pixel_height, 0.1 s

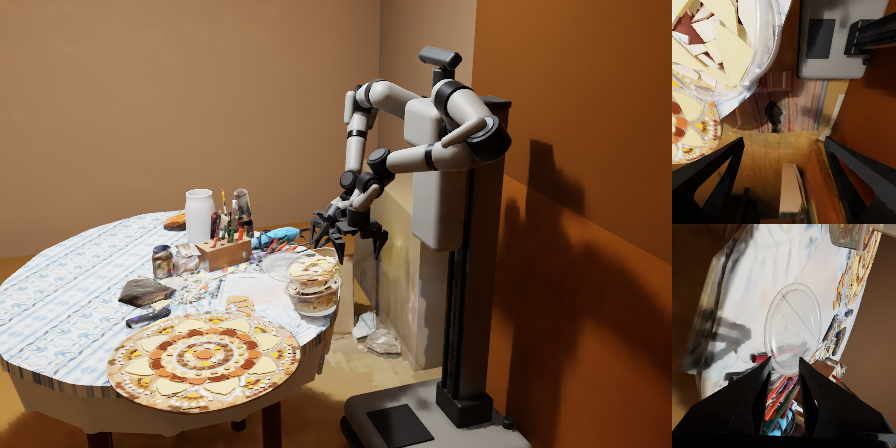R -66 801 2011, -52 66 -54, -46 -75 -47, 29. L 56 688 1635, 0 100 -1, 94 0 34, 89. Camera 870, 0 34 94, 100 0 0

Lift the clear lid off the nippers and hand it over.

R315245065500501502499 L357257183
